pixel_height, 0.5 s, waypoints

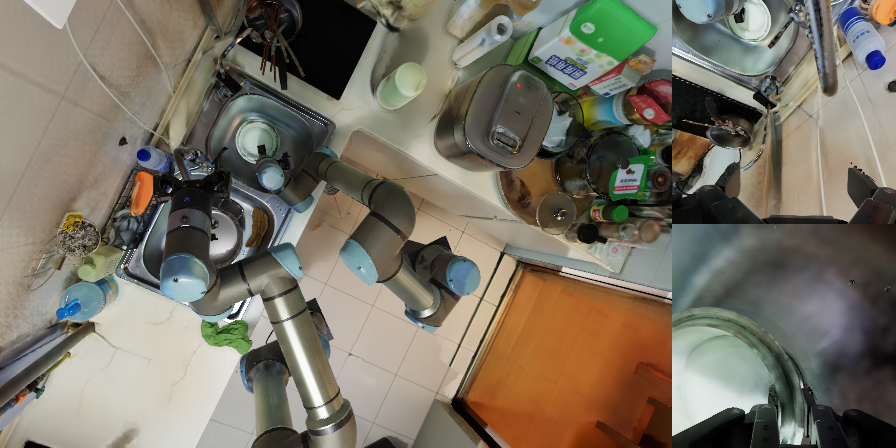R 20 1515 132, -6 97 25, 23 26 -94, 21. L -132 906 69, -5 72 69, -100 1 -8, 87. Camera 1555, 19 98 -7, 98 -19 0

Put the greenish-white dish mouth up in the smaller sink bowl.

R263160039500500500526 L195164648500500500501
